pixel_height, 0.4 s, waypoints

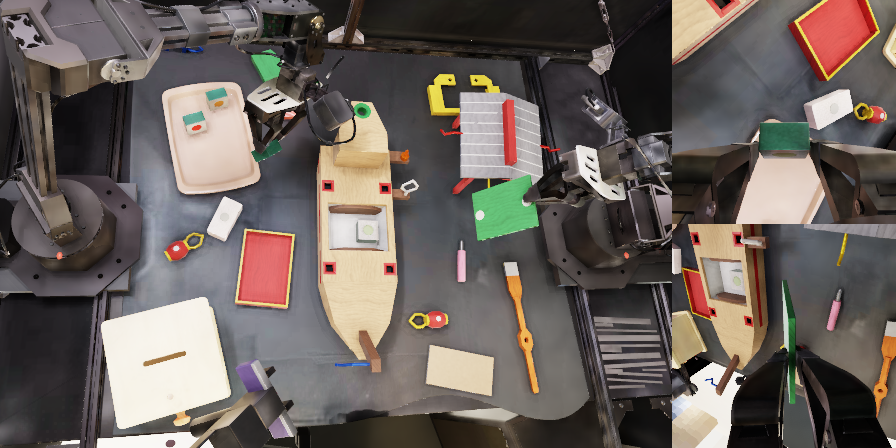R 415 637 278, -53 85 3, 85 53 3, 5. L 20 754 393, -14 87 -47, -58 -46 -67, 35. Camera 861, 17 93 32, 98 -18 0

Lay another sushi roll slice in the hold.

R532197223500500500495 L311172129540469531465
